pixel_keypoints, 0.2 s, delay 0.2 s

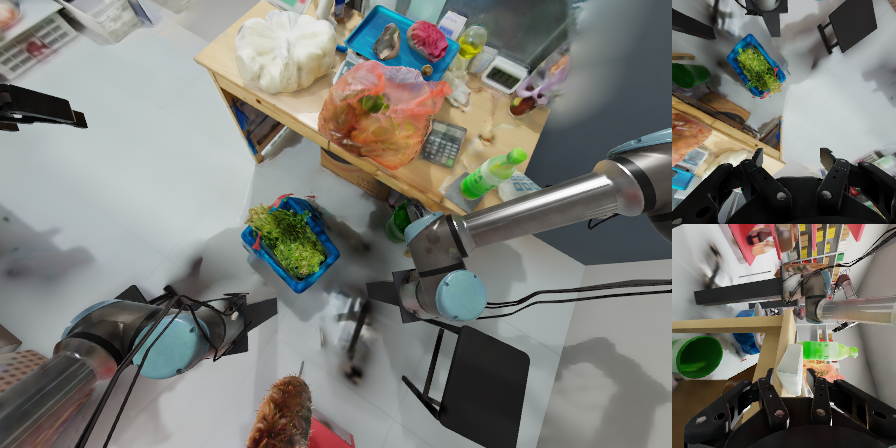R 690 -105 727, -98 1 20, -20 -28 -94, 57. L -436 -155 332, -13 -22 97, -99 10 -11, 88. Camera 650, 6 -27 -96

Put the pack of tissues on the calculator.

R738452516694457482701450533
